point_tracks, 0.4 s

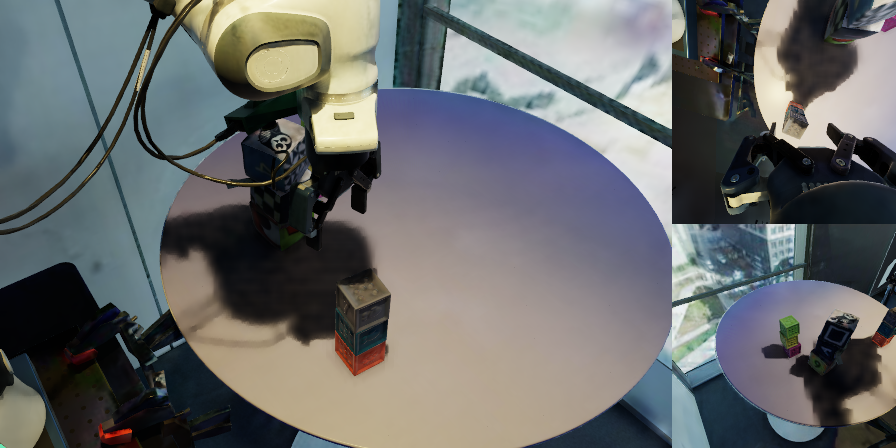R 1 6 815, -1 76 65, 62 -51 60, 88. Camera 807, 0 -72 -69
0: (337.4, 150.7, 0.736)
1: (309.5, 251.0, 0.782)
2: (361.8, 207.9, 0.847)

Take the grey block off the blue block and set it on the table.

0: (367.0, 182.5, 0.726)
1: (329.1, 274.1, 0.784)
2: (396.0, 238.3, 0.831)
